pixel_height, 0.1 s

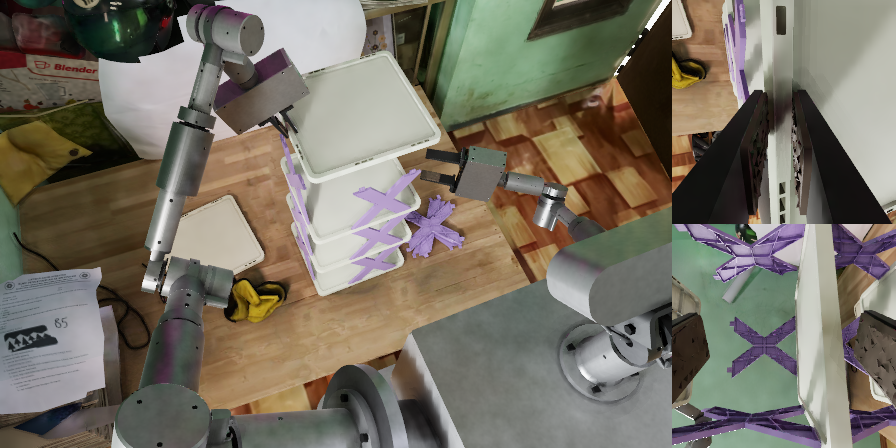R 220 1023 700, -97 0 23, 0 100 -1, 77. L -92 788 628, 31 94 13, 87 -34 35, 11. Base. Camera 1408, 0 88 47, 100 0 0

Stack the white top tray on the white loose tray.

R429166386500500500501 L286127622500498499489 B500500500
